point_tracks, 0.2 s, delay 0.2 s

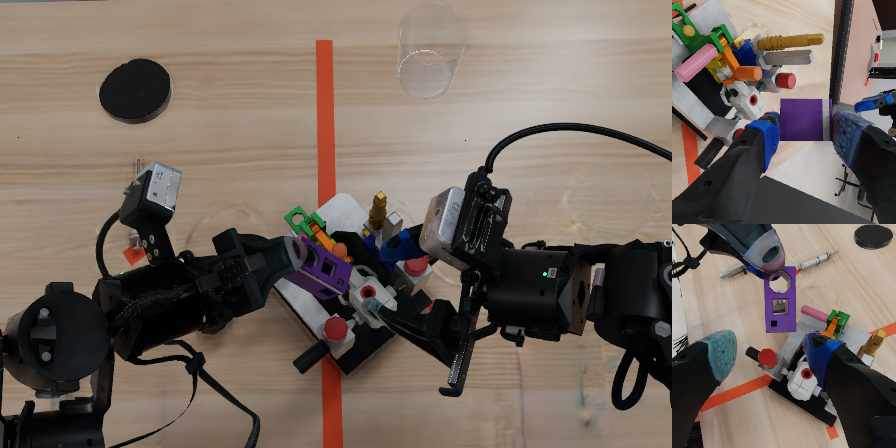R 33 42 604, -85 -3 53, 32 -83 45, 44. L -40 27 628, 73 -26 63, 57 -27 -78, 32. Camera 816, 0 -30 -95
0: (529.0, 290.1, 0.540)
1: (366.4, 314.4, 0.589)
2: (390.3, 243.5, 0.619)
10: (156.8, 304.2, 0.553)
11: (303.7, 249.0, 0.608)
12: (270.6, 264.0, 0.648)

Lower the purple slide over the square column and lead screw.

0: (528.7, 291.3, 0.540)
1: (366.0, 314.7, 0.589)
2: (390.2, 243.9, 0.619)
10: (172.3, 305.0, 0.550)
11: (314.2, 258.0, 0.611)
12: (301.9, 263.3, 0.627)
